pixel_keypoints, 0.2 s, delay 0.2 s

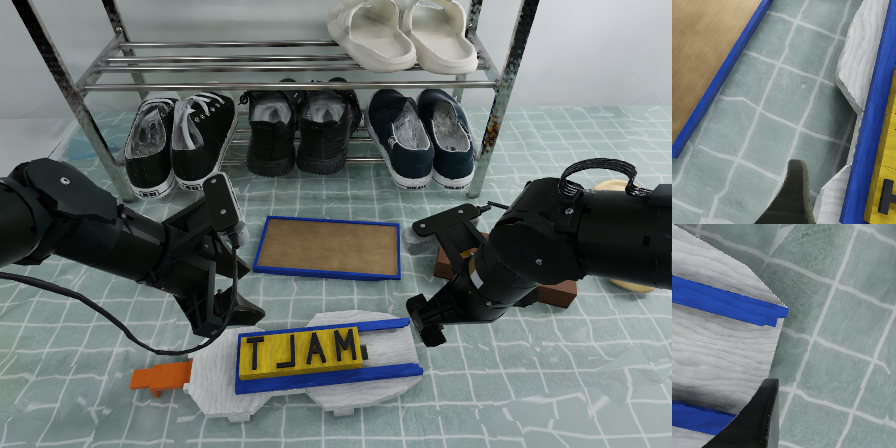R 146 109 500, -1 49 87, 92 -33 20, 92. L -105 77 476, 54 41 74, 37 67 -64, 61. Camera 527, 0 -69 -72

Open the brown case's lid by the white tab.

R677573481596629514690604476 L389580517472690492465603493
